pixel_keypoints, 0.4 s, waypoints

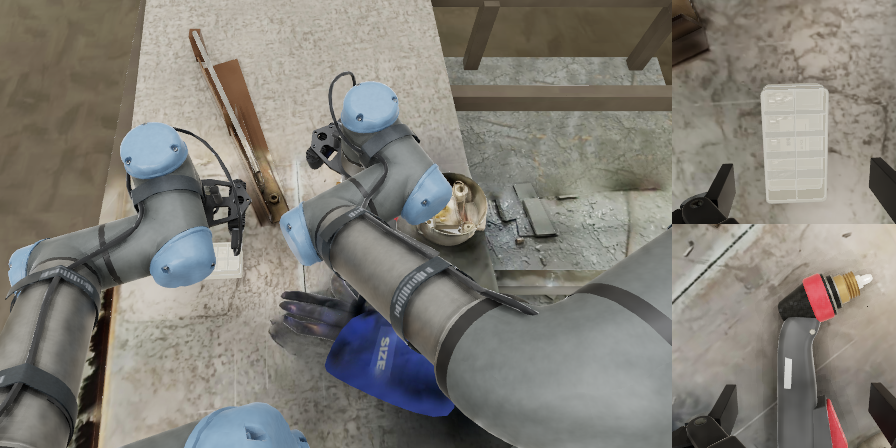R 46 -25 993, 0 42 91, 57 -74 35, 88. L -224 41 929, 0 43 90, 5 90 -43, 87. Camera 944, 1 -43 -90

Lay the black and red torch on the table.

R527440518514508523535466510 L354490500369577501373496499
